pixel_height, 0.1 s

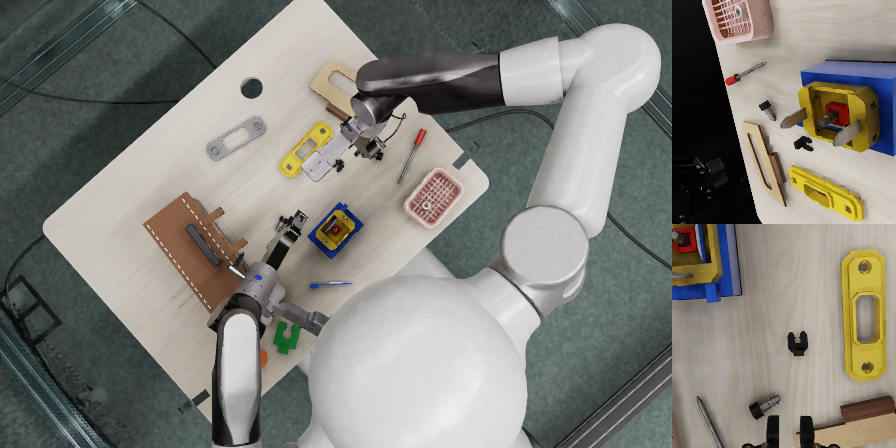R 38 1285 232, -14 98 -14, -67 1 74, 14. L -80 1255 85, 35 60 72, -55 75 -35, 21. Camera 1421, 0 100 6, 100 0 0

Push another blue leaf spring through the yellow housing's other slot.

R356147136500500500499 L297232155486489495500
